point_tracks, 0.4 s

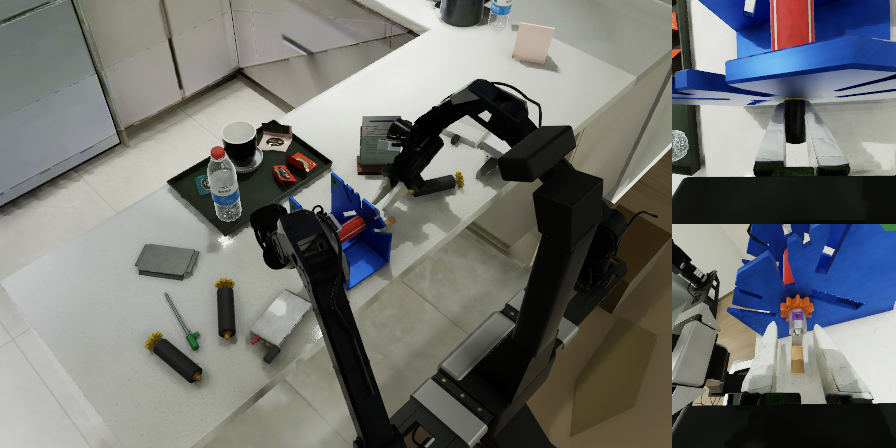R 103 -46 1452, -63 73 -24, -57 -23 79, 34. L -47 63 1383, 34 3 94, 61 75 -25, 17. Camera 1148, 0 -66 -75
0: (412.1, 166.7, 1.481)
1: (388.1, 206.3, 1.430)
2: (373.3, 201.5, 1.473)
10: (292.2, 253.2, 1.271)
11: (319.6, 259.1, 1.379)
12: (309.3, 246.3, 1.388)

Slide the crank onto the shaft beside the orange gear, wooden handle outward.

0: (417.2, 162.0, 1.489)
1: (393.3, 201.0, 1.438)
2: (378.5, 196.5, 1.482)
10: (292.2, 253.2, 1.271)
11: (317.6, 256.6, 1.381)
12: (311.3, 248.8, 1.386)
